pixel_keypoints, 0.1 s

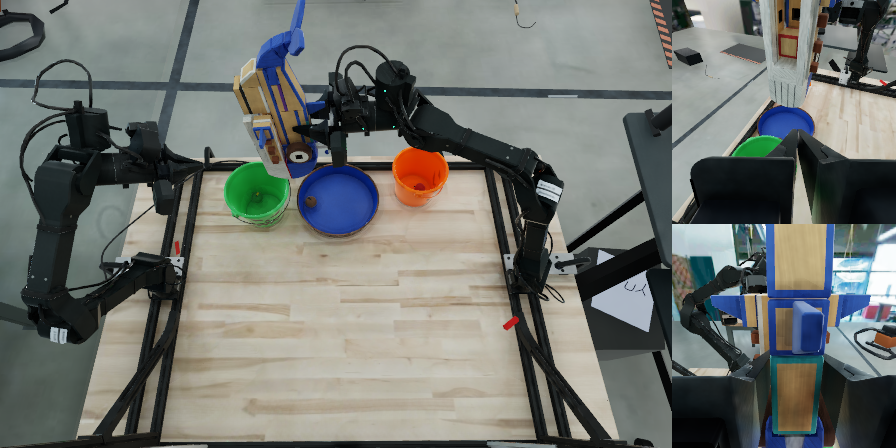R -71 -195 757, -100 6 5, -3 -90 43, 31. L -275 -115 785, 85 -12 51, 36 83 -42, 0. Camera 1021, -2 -43 -90

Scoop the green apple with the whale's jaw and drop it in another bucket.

R524344501463362508463340500 L295418500363422499361406502
